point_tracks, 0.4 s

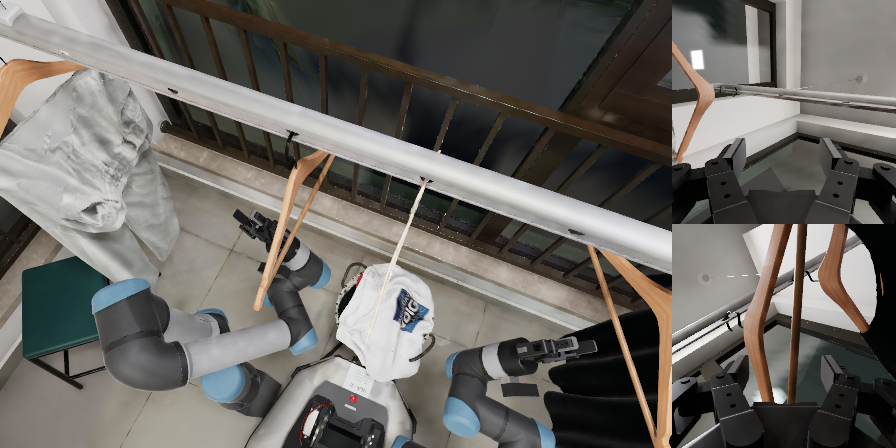R 461 230 816, 58 -39 -71, 81 23 54, 60. L -204 -19 988, -55 -55 -63, 74 3 -67, 60. Camera 1942, 0 -42 -91
0: (522.7, 356.1, 0.901)
1: (568.3, 343.4, 0.794)
2: (589.6, 346.9, 0.837)
10: (280.0, 243.1, 1.064)
11: (257.8, 216.2, 0.961)
12: (236.8, 215.5, 1.015)

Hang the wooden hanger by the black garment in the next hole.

0: (523.2, 358.4, 0.904)
1: (571.4, 347.9, 0.798)
2: (590.2, 349.5, 0.845)
10: (280.0, 243.1, 1.064)
11: (257.8, 216.2, 0.961)
12: (236.8, 215.6, 1.015)
